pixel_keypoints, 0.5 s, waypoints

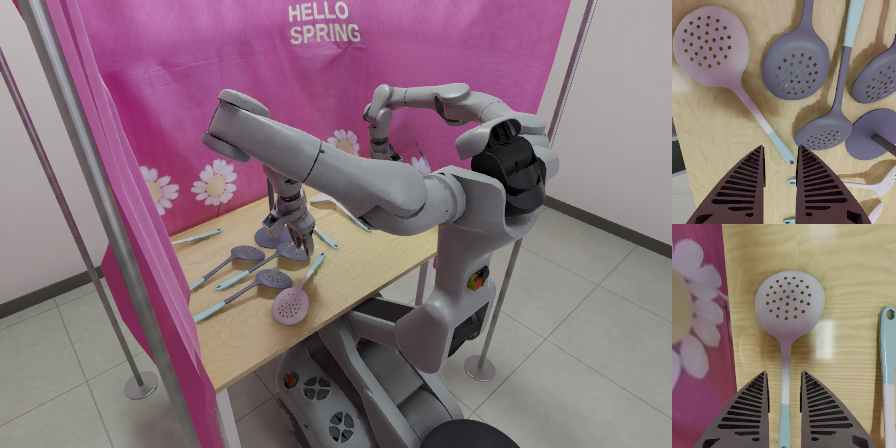R 179 -121 1640, 11 73 67, -76 50 -42, 43. L -98 76 1280, 10 64 76, -69 -51 52, 43. Camera 897, 0 -83 -57

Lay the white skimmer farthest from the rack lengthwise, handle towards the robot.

R545416500553447501540460498 L462499500461527502476546498
